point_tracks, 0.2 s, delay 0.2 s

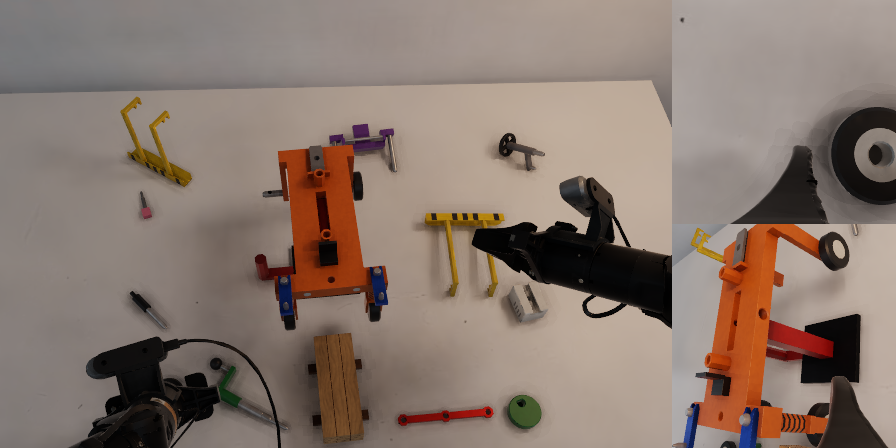R 185 22 727, -70 -18 69, 64 28 72, 31. L -220 223 785, -15 7 99, 96 -25 16, 67. Camera 813, 0 -54 -84
0: (590.6, 265.1, 0.644)
1: (481.3, 236.6, 0.709)
2: (500.7, 247.4, 0.745)
10: (151.9, 420.0, 0.667)
11: (199.2, 387.1, 0.792)
12: (131.2, 406.9, 0.778)

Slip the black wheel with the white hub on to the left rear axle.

0: (590.6, 265.2, 0.644)
1: (481.3, 236.6, 0.709)
2: (500.7, 247.4, 0.746)
10: (153.2, 418.2, 0.678)
11: (196.0, 387.1, 0.803)
12: (136.0, 404.5, 0.790)
